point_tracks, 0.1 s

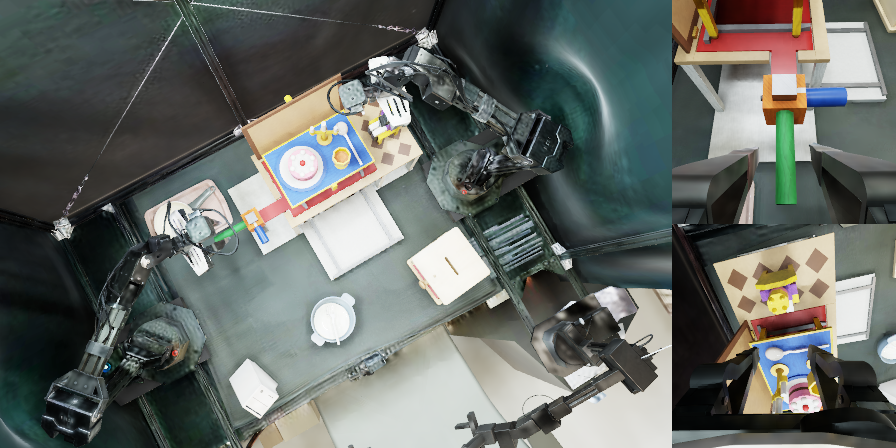R 93 -251 1156, -23 21 95, 31 94 -14, 50. L -270 19 1222, 60 -25 76, 49 86 -11, 36. Camera 1459, 0 -14 -99
0: (395.7, 86.6, 1.042)
1: (372.5, 97.5, 1.161)
2: (382.4, 126.0, 1.151)
10: (179.2, 246.1, 1.131)
11: (227.1, 242.1, 1.219)
12: (216.1, 221.8, 1.225)

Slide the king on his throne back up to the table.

0: (401.9, 82.8, 1.052)
1: (376.5, 96.5, 1.169)
2: (388.7, 124.0, 1.159)
10: (179.2, 246.2, 1.131)
11: (227.2, 242.3, 1.219)
12: (216.0, 221.7, 1.225)
